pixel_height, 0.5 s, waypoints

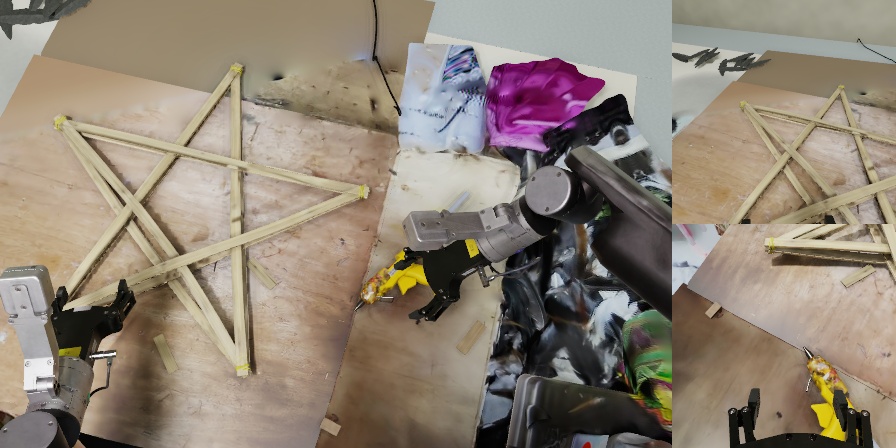R 108 889 247, -64 73 -23, -23 10 97, 69. L -313 809 216, -11 57 82, 99 2 12, 69. Camera 987, 0 93 36, 100 0 0

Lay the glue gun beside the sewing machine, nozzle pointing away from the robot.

R389289082515471486500
